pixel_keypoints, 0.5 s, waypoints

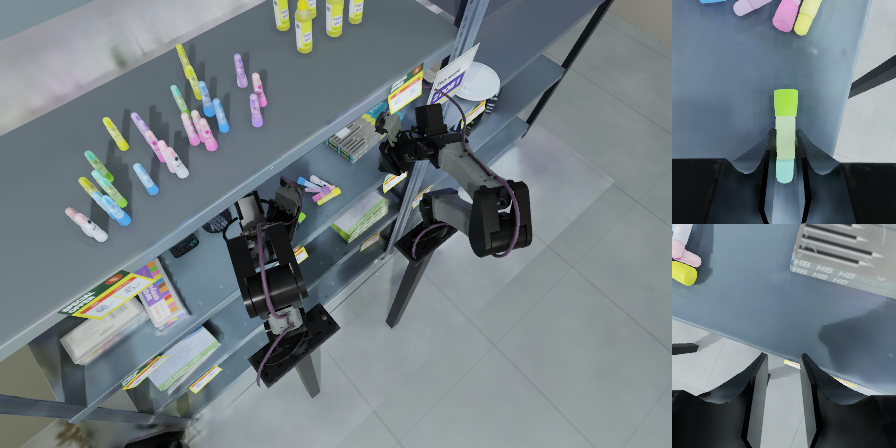R 132 -166 1115, -69 -3 72, 48 -77 42, 26. L -111 -2 1079, 44 -32 84, 85 46 -27, 15. Camera 967, 0 -49 -87

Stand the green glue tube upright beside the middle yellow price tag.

R584405500545417502550403499 L430515487460495489454489486
